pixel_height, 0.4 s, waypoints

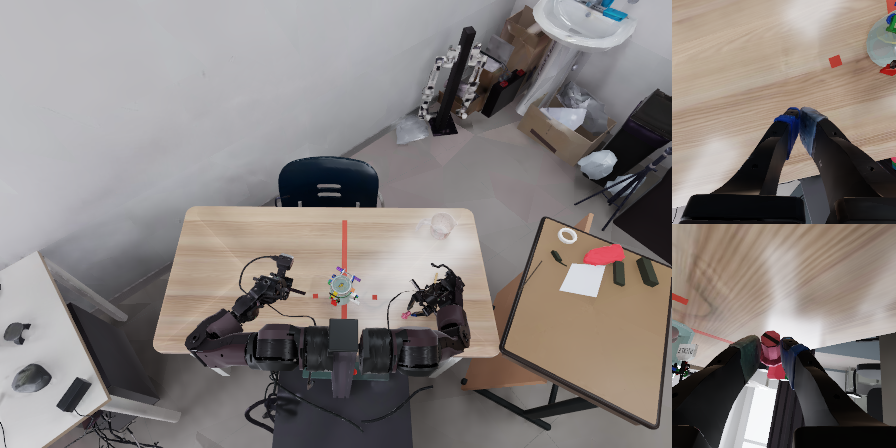R 261 1282 412, -52 83 -18, 56 17 -81, 14. L -160 1152 460, 12 91 41, 96 0 -29, 0. Camera 1337, 0 86 51, 100 0 0

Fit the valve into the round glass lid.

R399305090541466502486
